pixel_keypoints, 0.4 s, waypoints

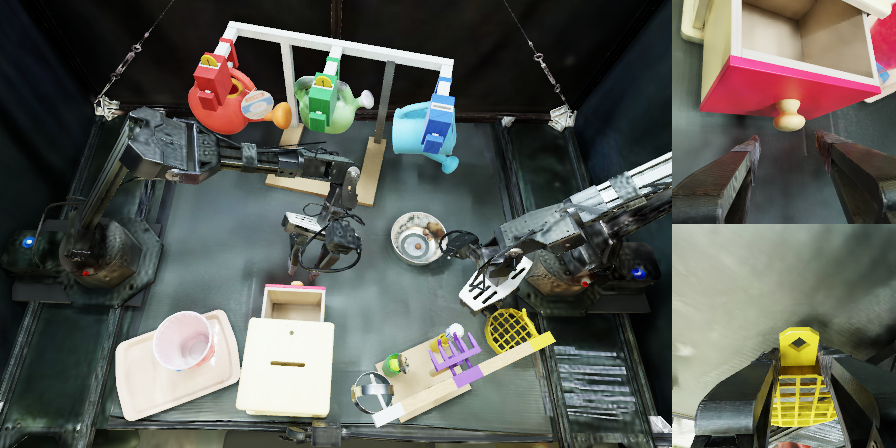R 309 170 819, 14 63 76, 81 -52 28, 24. L -65 96 812, -39 89 22, -86 -27 -44, 38. Camera 840, 2 -45 -89

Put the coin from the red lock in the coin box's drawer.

R662574450643642444654623450 L492450463453529467482539475
